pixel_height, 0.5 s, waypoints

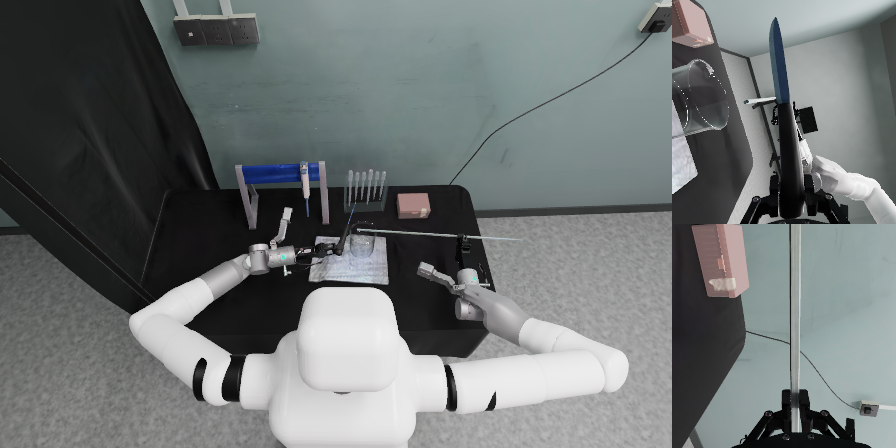R 394 1046 614, 7 14 99, 1 -99 14, 8. L 3 1011 561, 98 3 18, 7 -97 -22, 23. Camera 1222, 0 84 54, 100 0 0

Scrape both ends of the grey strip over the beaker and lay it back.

R464236174510500500492 L344249210492494494490
